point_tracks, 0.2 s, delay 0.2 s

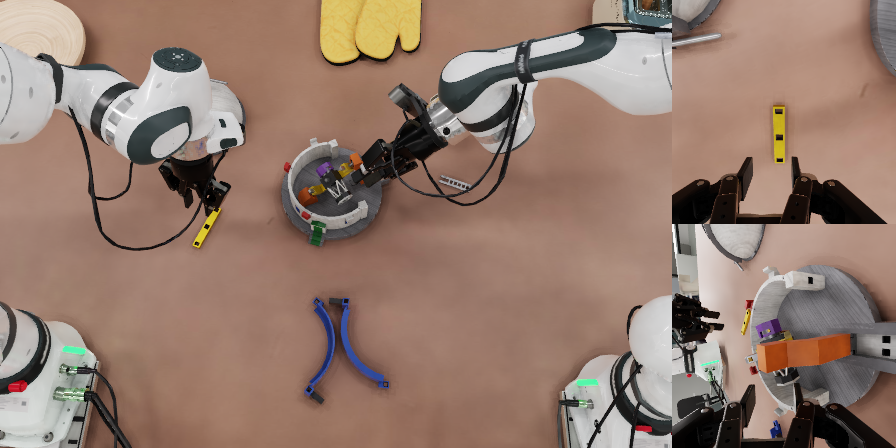R 54 -88 1100, -75 51 42, 56 14 82, 42. L -267 -35 1104, -10 58 81, 91 38 -16, 42. Camera 1090, 0 -38 -92
0: (413.4, 143.9, 1.049)
1: (355.1, 175.7, 1.075)
2: (371.7, 182.2, 1.126)
10: (192.6, 165.1, 1.007)
11: (213.0, 212.0, 1.099)
12: (185.2, 200.0, 1.109)

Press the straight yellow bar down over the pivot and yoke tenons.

0: (413.4, 144.3, 1.050)
1: (355.2, 176.0, 1.075)
2: (371.8, 182.5, 1.126)
10: (202.9, 175.9, 1.053)
11: (221.7, 219.8, 1.145)
12: (194.8, 208.5, 1.155)
